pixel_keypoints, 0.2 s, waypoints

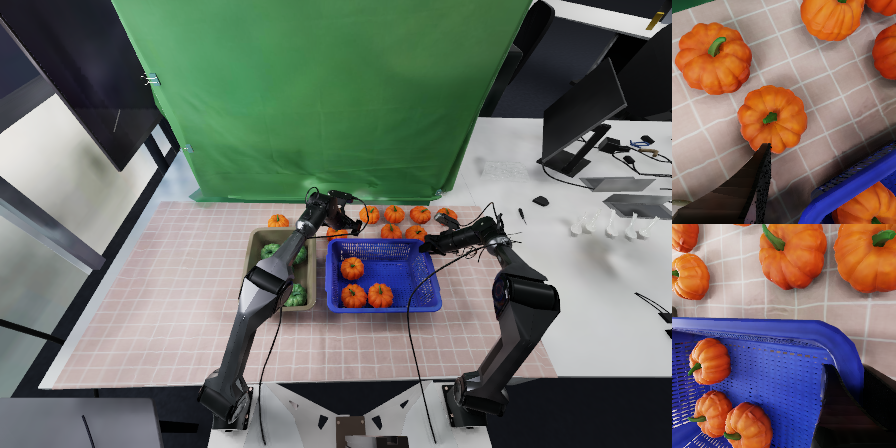R 305 87 912, -54 31 78, 83 33 44, 18. L 27 11 919, 28 30 91, 90 26 -36, 97. Camera 852, 3 -62 -78

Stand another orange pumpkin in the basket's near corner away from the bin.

R619523501585535503591539498 L492483540518508533487493537
